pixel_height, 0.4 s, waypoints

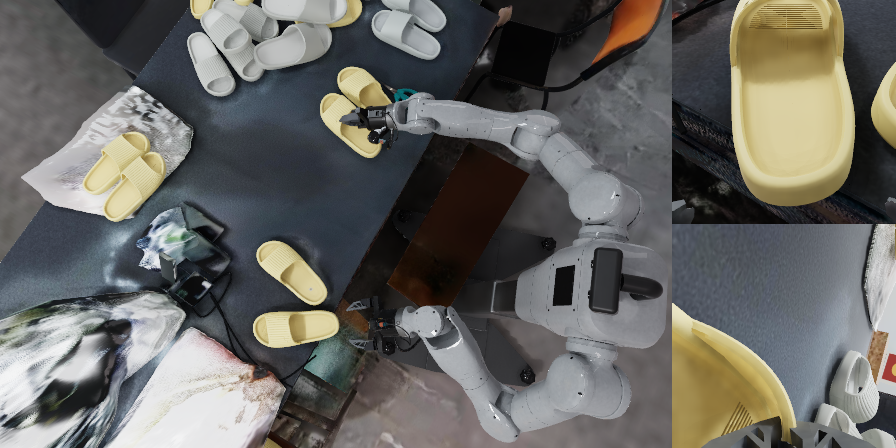R 20 1262 586, -88 45 13, -46 -89 -5, 4. L 46 1285 -37, -81 58 -5, -7 0 100, 79. Camera 1355, 0 98 20, 100 0 0

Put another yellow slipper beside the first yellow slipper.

R343117095500500501496 L352324067500500500500
